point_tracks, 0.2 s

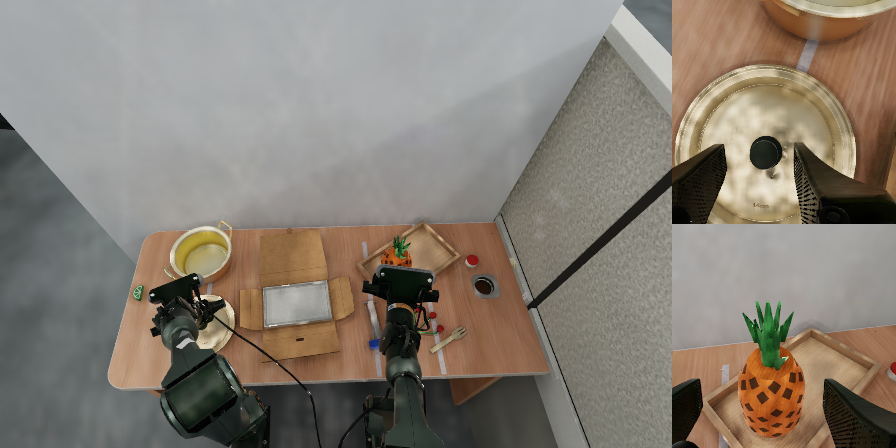R 152 114 926, 12 -50 86, 99 12 -7, 75. L -349 229 963, -17 22 96, 90 -36 24, 44. Camera 1001, 0 -56 -83
0: (400.7, 306.1, 0.823)
1: (379.8, 269.2, 0.930)
2: (419.8, 274.5, 0.923)
10: (185.0, 317.2, 0.848)
11: (207.5, 311.3, 0.971)
12: (182.1, 322.0, 0.956)

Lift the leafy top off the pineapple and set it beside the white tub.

0: (400.7, 298.3, 0.841)
1: (380.3, 262.3, 0.946)
2: (419.7, 267.6, 0.940)
10: (184.9, 317.3, 0.848)
11: (207.7, 311.1, 0.971)
12: (181.8, 322.1, 0.956)
